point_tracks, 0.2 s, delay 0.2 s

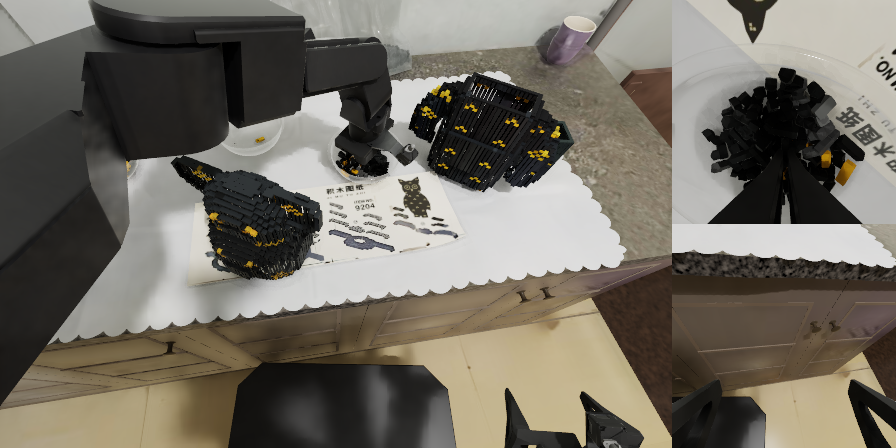R 308 256 435, 13 -47 87, 98 -4 -17, 99. L 57 -134 623, 5 39 92, -61 74 -28, 3. Base. Camera 502, 1 -50 -87
0: (600.1, 506.8, 0.331)
1: (503.1, 397.7, 0.445)
2: (593.2, 402.2, 0.425)
10: (365.3, 118.7, 0.513)
11: (359.8, 163.5, 0.620)
12: (366.4, 155.9, 0.626)
base: (0.000, 0.000, 0.000)

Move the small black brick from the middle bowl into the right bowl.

0: (600.0, 506.8, 0.331)
1: (503.1, 397.6, 0.445)
2: (593.2, 402.0, 0.425)
10: (363.8, 115.4, 0.510)
11: (359.5, 160.3, 0.618)
12: (365.1, 153.7, 0.623)
